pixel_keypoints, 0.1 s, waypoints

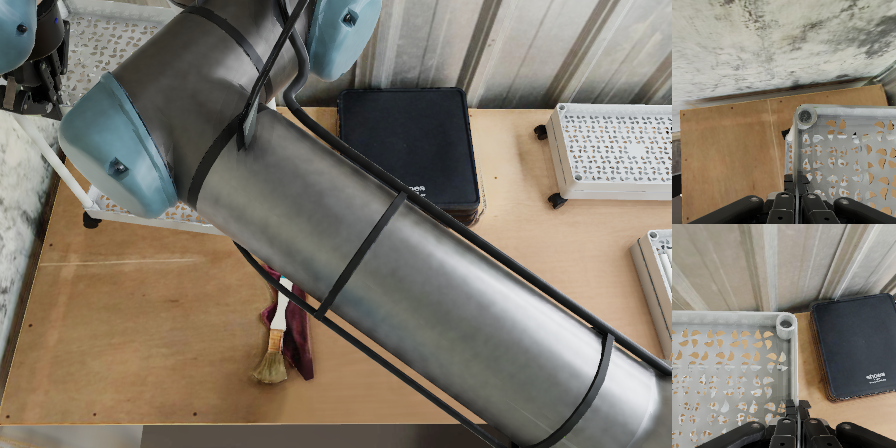R -101 -178 645, 4 14 99, 99 13 -6, 4. L -327 -134 618, -23 42 88, 15 -87 46, 4. Camera 878, 2 -46 -89

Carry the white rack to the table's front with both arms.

R418215488428286490444289491 L211227488241330489234350492
